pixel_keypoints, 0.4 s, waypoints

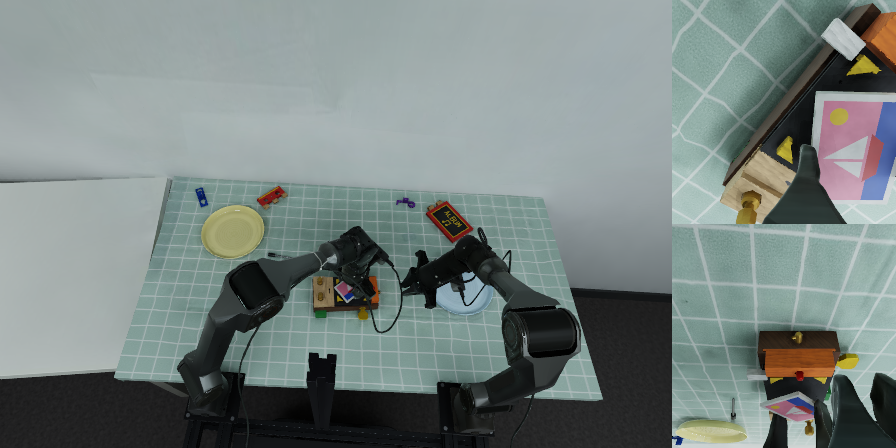R 179 165 988, -52 48 71, 5 84 -53, 15. L 39 162 1020, -5 53 85, 63 68 -39, 53. Camera 1025, 3 -53 -85

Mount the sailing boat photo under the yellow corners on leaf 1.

R603570499569586501571609498 L520563506524606508508580504
